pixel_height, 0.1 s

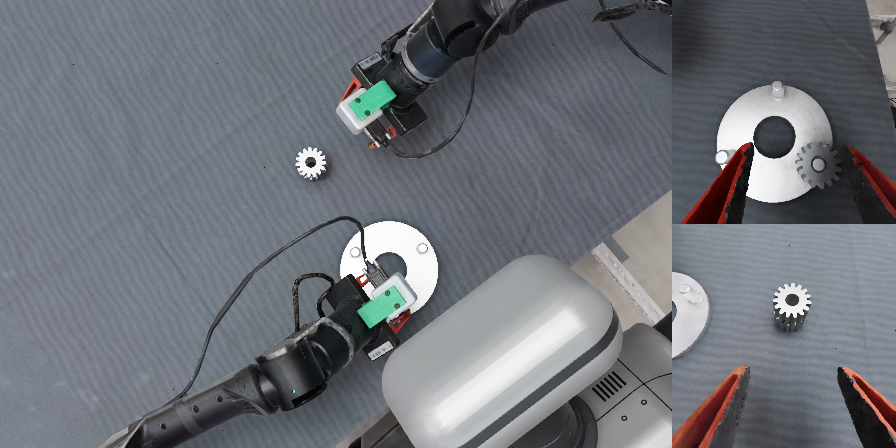R 36 1253 212, -52 76 -39, -61 -1 80, 58. L 71 1270 -18, 53 75 39, 59 1 -81, 62. Camera 1344, 0 100 6, 100 0 0

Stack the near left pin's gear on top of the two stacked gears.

R362122091500500500501 L388301071499499501501
